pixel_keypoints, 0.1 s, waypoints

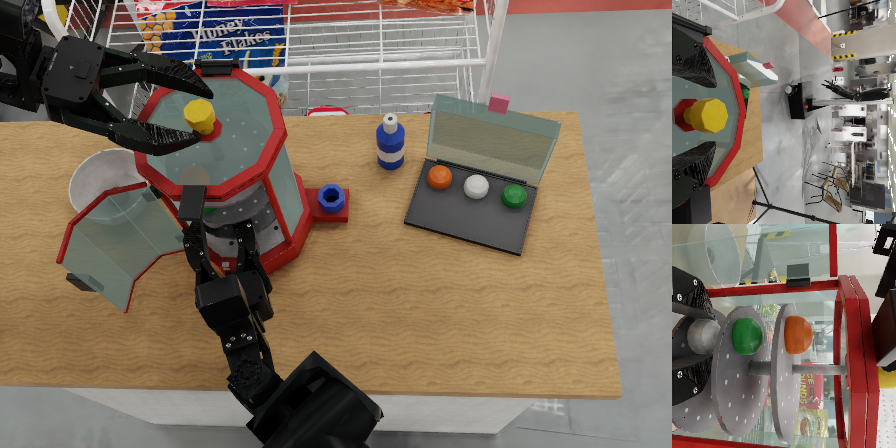R -165 -11 843, -30 -79 54, 95 -31 6, 36. L -153 -124 705, 95 23 21, -12 90 -41, 56. Camera 851, -9 -43 -90

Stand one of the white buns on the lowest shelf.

R398598500356499499404476500 L260297501363362511371317491
